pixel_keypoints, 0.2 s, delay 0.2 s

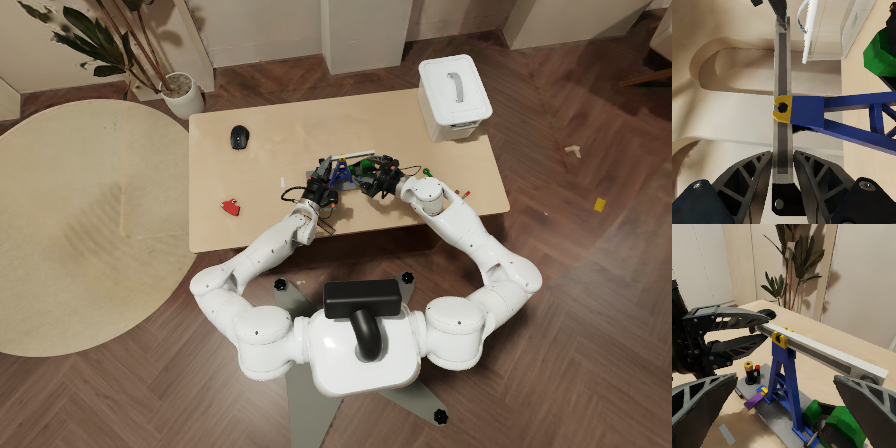R 82 -178 1191, -73 -40 55, 61 -74 27, 85. L -25 -208 1220, 38 -89 26, 11 32 94, 16. Camera 1280, 0 -33 -94

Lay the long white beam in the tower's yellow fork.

R555437500515437499536399501 L479456512493410500492406513
